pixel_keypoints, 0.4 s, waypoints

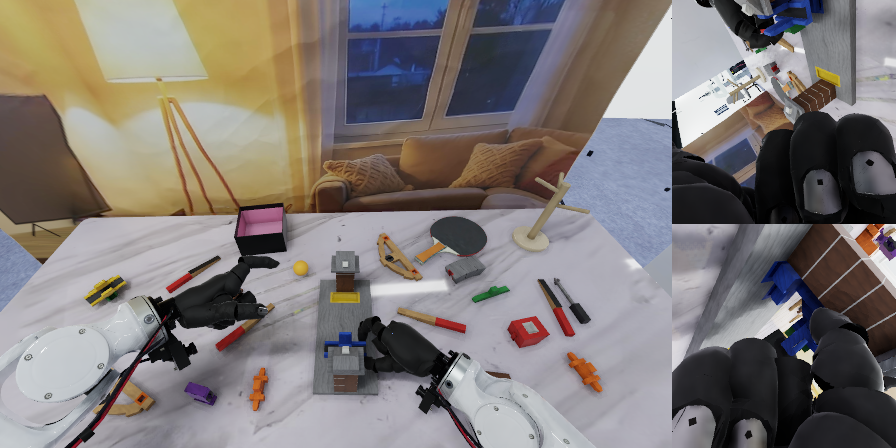R 54 240 554, -86 41 29, 5 65 -76, 26, tips -57 -111 191, -44 -147 200, -50 -116 104, -25 -109 113, -14 -106 107. L -119 134 484, 97 20 11, -2 -43 90, 95, tips -61 82 210, -48 201 215, -23 116 122, -2 109 119, 11 106 111. Camera 619, -2 -72 -69

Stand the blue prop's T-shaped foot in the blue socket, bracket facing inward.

R588659504528680486529694522t499500500i500500500 L356601501436588500422658501
